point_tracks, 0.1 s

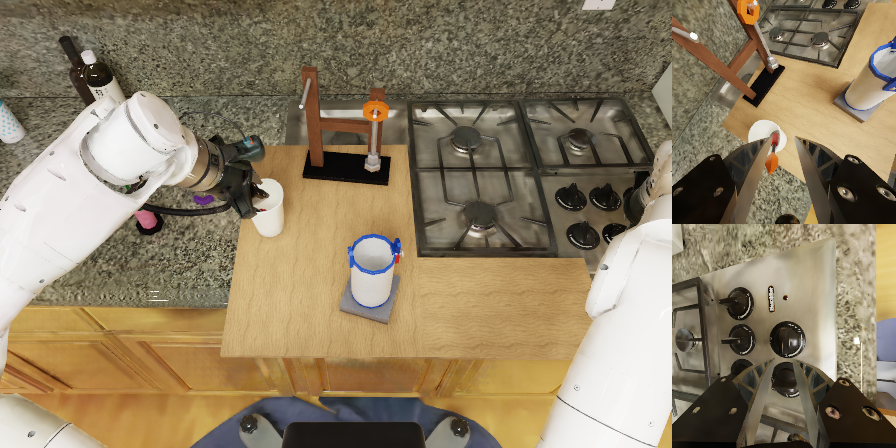R 579 -3 953, 22 29 93, -5 96 -29, 25. L -131 -60 822, 38 14 91, 44 84 -31, 27. Camera 877, -3 -57 -82
0: (649.5, 202.5, 0.842)
1: (624.4, 212.0, 0.960)
2: (627.2, 233.3, 0.947)
10: (217.6, 172.4, 0.712)
11: (265.1, 200.7, 0.814)
12: (254.4, 178.2, 0.829)

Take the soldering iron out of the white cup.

0: (650.6, 202.0, 0.840)
1: (625.9, 211.4, 0.958)
2: (628.9, 232.9, 0.945)
10: (224.9, 168.2, 0.735)
11: (265.9, 200.2, 0.839)
12: (252.7, 179.8, 0.855)
